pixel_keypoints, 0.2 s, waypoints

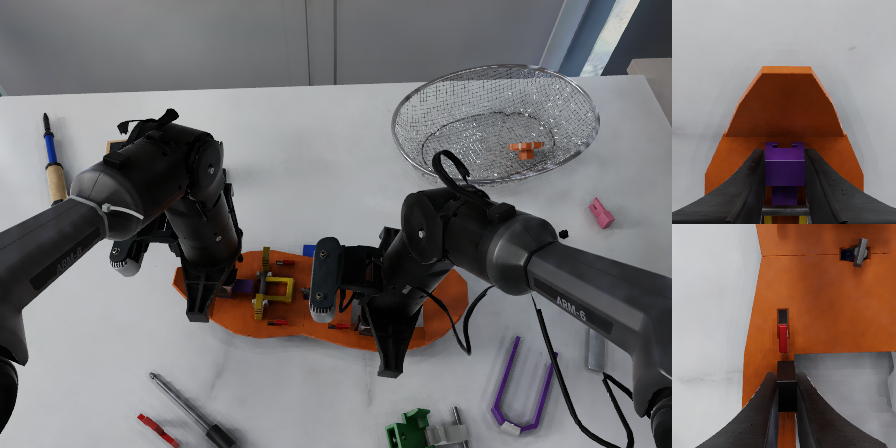R 39 114 640, -25 53 81, 6 -83 56, 10. L -136 65 657, -1 56 83, 6 -83 56, 24. Camera 643, 0 -56 -83

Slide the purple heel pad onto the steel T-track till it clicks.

R570578500533659504533635496 L378498497399571487395593508
